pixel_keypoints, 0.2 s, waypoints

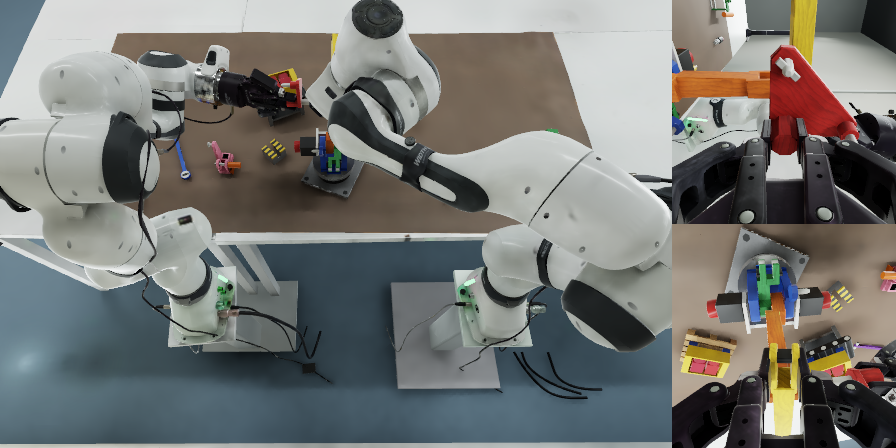R 1 -231 841, -15 12 98, -99 -5 -15, 22. L -104 -284 889, 97 23 -10, 0 -42 -91, 23. Camera 982, -2 -42 -91

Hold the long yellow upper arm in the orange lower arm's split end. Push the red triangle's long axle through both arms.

R501303503503342501494342507 L407303500455313512456322489
